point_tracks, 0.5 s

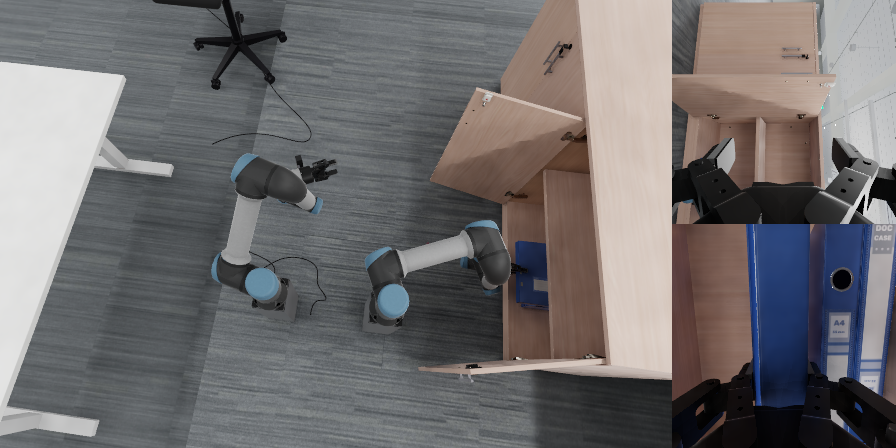R 937 238 2021, 98 18 -6, 0 33 94, 35. L -1 -246 1723, 95 -29 10, 0 -33 -94, 85. Camera 2183, 0 -33 -94
0: (498.1, 266.9, 2.028)
1: (524.5, 270.1, 1.995)
2: (519.7, 272.5, 2.047)
10: (308.9, 174.5, 1.711)
11: (335.6, 160.9, 1.673)
12: (335.7, 172.3, 1.772)

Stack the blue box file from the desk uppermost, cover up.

0: (500.8, 268.4, 2.045)
1: (528.2, 270.8, 2.000)
2: (521.2, 274.3, 2.076)
